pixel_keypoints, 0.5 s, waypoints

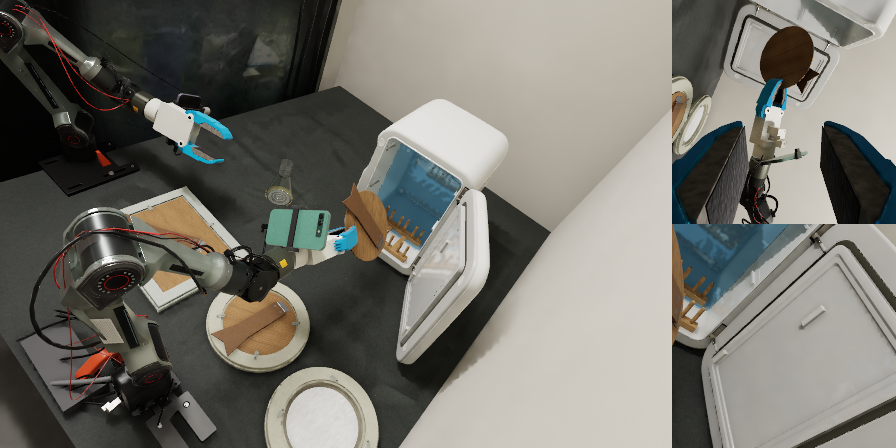R 34 22 916, 64 -21 74, 75 -2 -66, 2. L -284 -187 990, 86 49 -14, 43 -84 -33, 49. Camera 863, 27 -67 -69

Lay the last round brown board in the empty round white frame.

R438488471472479481475473488 L347354500392366499380408501
